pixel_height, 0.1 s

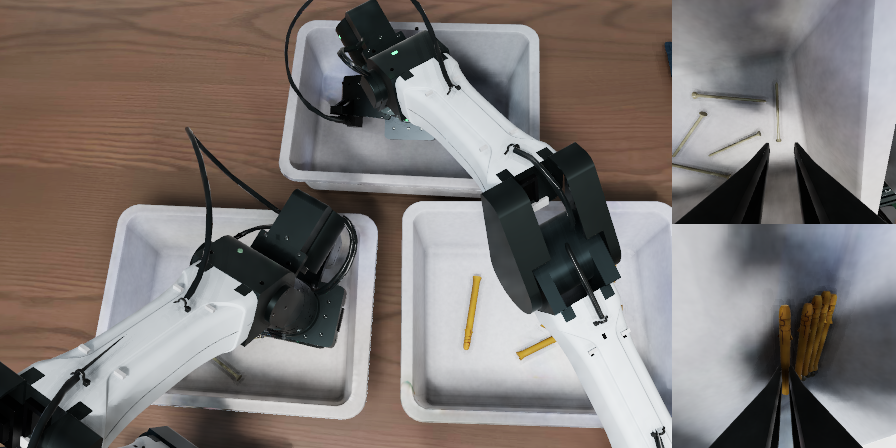R 39 851 522, 20 88 42, 8 -45 89, 7. L -104 810 215, 13 98 12, 96 -9 -25, 25. Camera 873, -9 92 38, 100 10 0

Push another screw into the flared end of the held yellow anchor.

R423105019501500499495 L313319063500500500500
